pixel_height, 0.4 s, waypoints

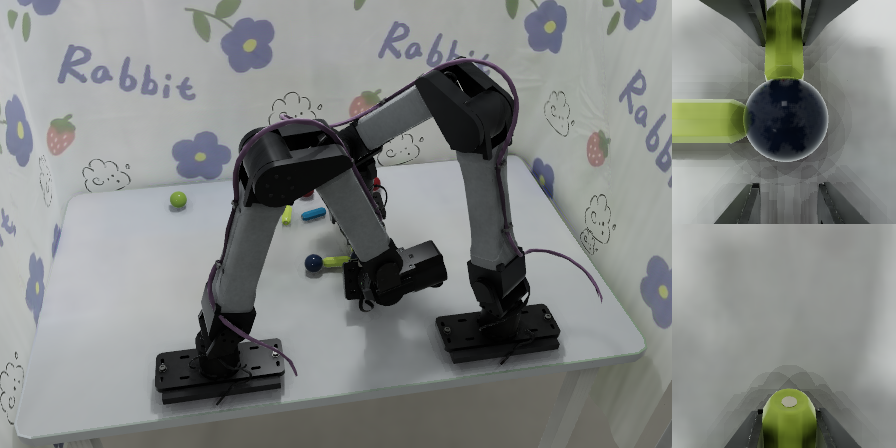R 40 841 951, -2 100 6, 99 1 16, 18. L 56 845 859, -14 60 79, 99 3 16, 22. Camera 864, 0 65 76, 100 0 0

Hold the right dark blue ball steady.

R354238023501501500490 L364272020500501500499
